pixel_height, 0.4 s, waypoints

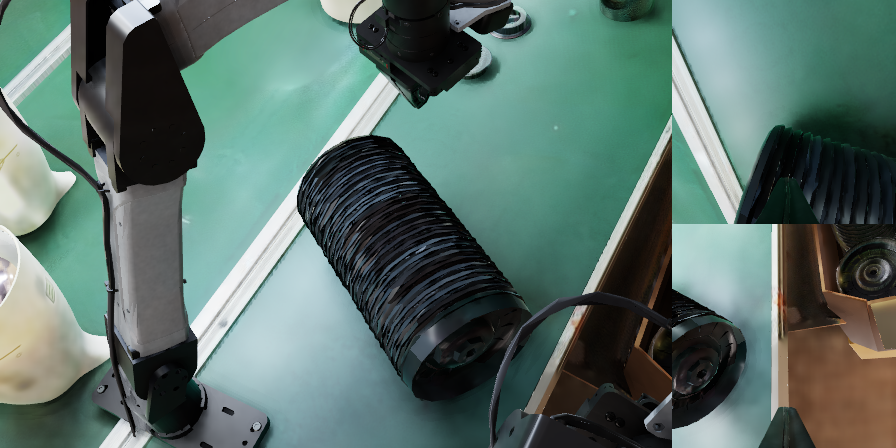R 88 523 200, 8 70 71, 78 40 -48, 0. L -35 541 557, -9 98 17, 65 19 -74, 0. Camera 706, -18 78 59, 98 22 0

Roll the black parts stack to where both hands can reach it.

R540401182512505509500 L439111140497503506500
